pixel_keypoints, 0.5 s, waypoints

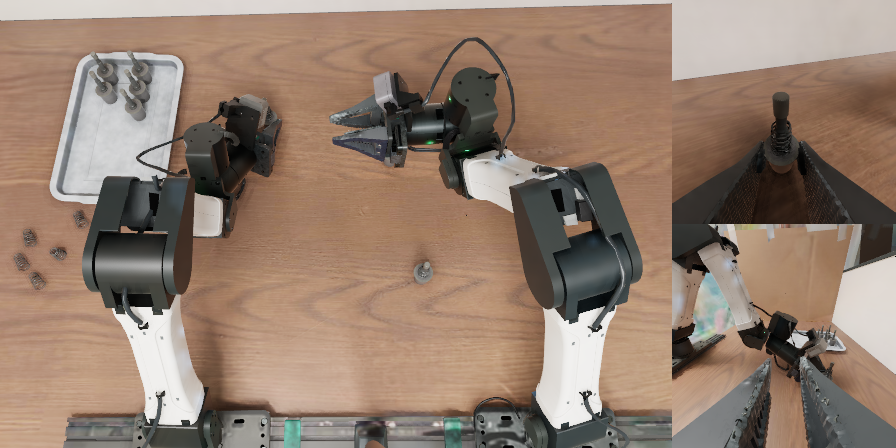R 6 -133 794, -100 7 0, -6 -94 32, 31. L -119 -176 975, 41 -68 61, 91 38 -20, 26. Camera 895, -3 -33 -94

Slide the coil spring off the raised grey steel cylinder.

R549355502465386504464342502 L351449353424400348407378349
